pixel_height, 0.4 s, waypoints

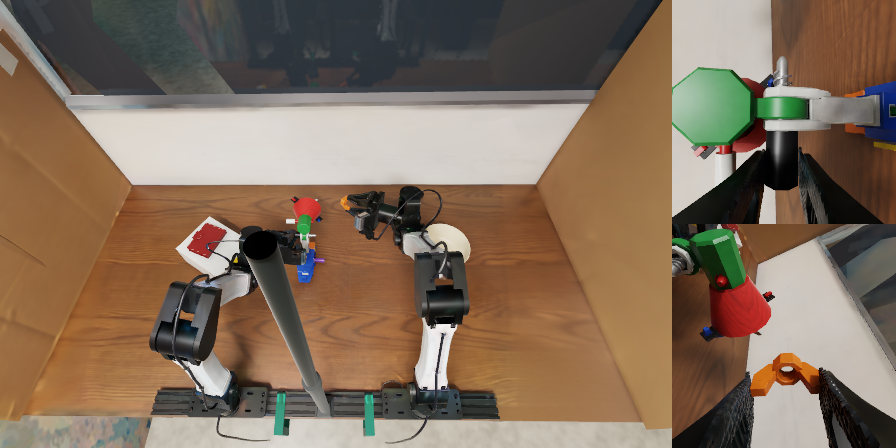R 36 797 600, -90 11 42, 3 -95 32, 45. L -148 880 539, 51 43 75, -4 88 -47, 20. Camera 1017, -1 83 55, 100 1 0

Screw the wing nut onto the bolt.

R338231155564456495455 L292236137500500500480
